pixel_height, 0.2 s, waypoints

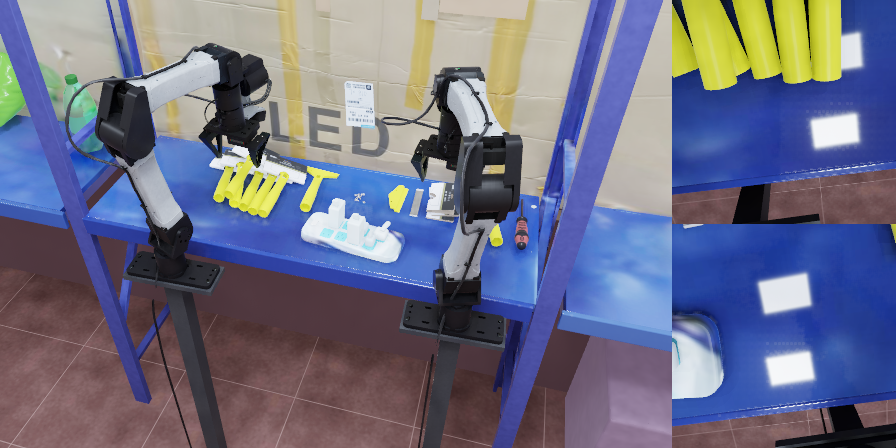R 231 783 1058, 3 99 10, 92 2 -40, 97. L -225 799 1176, 2 100 8, 92 1 -39, 98. Camera 979, 0 65 76, 100 0 0

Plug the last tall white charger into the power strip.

R453184193499495498501 L238157180500500500501
